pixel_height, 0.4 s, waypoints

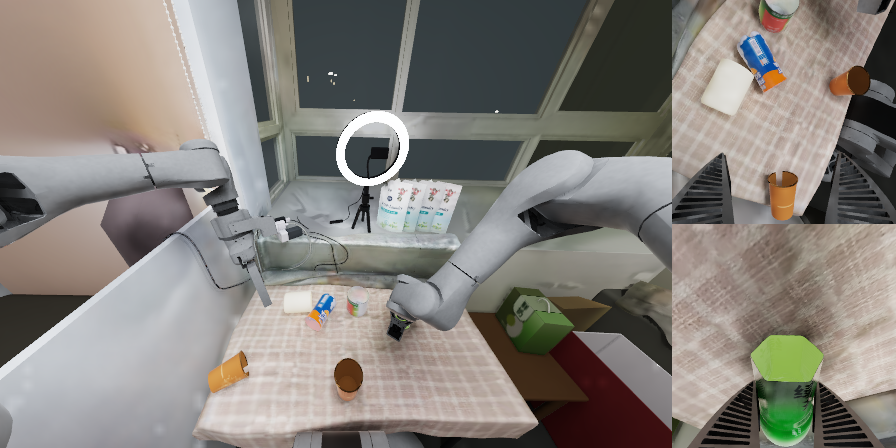R 265 630 457, 31 81 50, -84 -2 55, 62. L -200 446 381, 26 94 -21, 47 -31 -83, 119. Base. Camera 668, 1 50 86, 100 -2 0

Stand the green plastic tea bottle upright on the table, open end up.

R405311040499500503497 L263291222500500500500 B500500500
